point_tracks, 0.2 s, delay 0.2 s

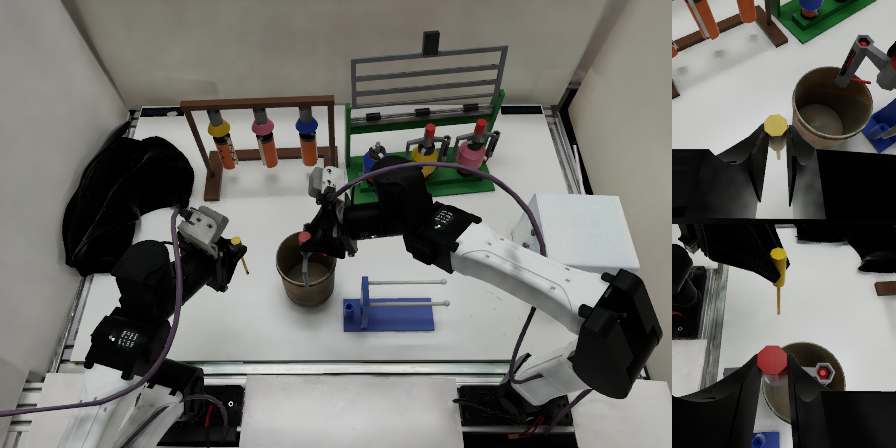R -51 27 797, -96 12 26, 4 -86 51, 20. L -172 38 822, 51 -57 64, 85 45 -28, 16. Camera 954, -2 -52 -85
0: (375.9, 231.9, 0.765)
1: (304.6, 250.5, 0.787)
2: (306.3, 229.5, 0.807)
10: (186.3, 292.0, 0.745)
11: (244.4, 250.7, 0.817)
12: (227.8, 241.1, 0.827)

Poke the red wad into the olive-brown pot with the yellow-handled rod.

0: (369.8, 235.2, 0.777)
1: (300.5, 254.0, 0.799)
2: (300.9, 240.0, 0.813)
10: (186.3, 291.9, 0.745)
11: (240.6, 248.5, 0.819)
12: (231.5, 243.1, 0.824)
